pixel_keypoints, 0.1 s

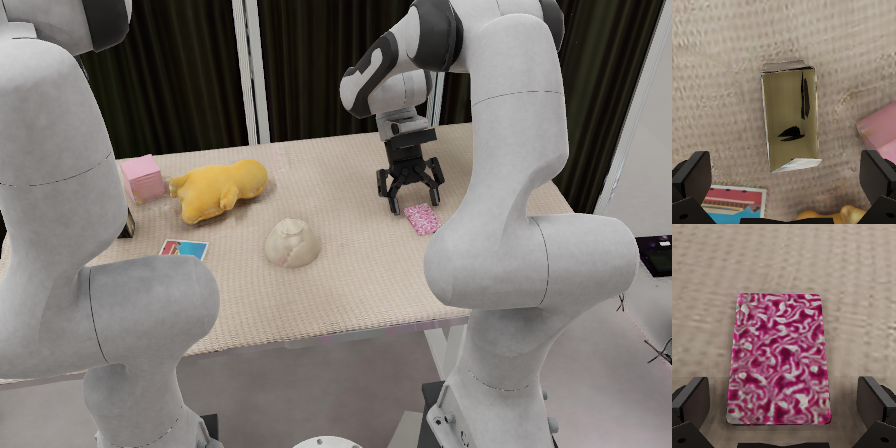R 174 -35 1330, 22 97 5, -94 23 -26, 85. L -473 -100 1174, 6 72 69, -1 -69 72, 85. Camera 870, 0 -75 -66

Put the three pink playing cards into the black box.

R568392499601465499559482499 L233353511262404510248456511
